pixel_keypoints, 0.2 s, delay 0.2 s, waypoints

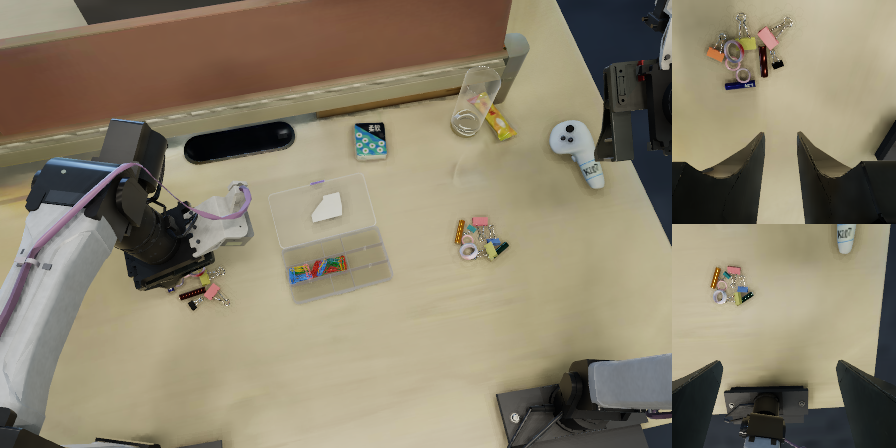R 355 -93 635, -6 -6 100, 99 -12 5, 87. L -225 67 731, 23 35 91, 32 86 -41, 24. Camera 868, 0 -38 -92

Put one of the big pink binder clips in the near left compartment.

L322539561357605552362566549
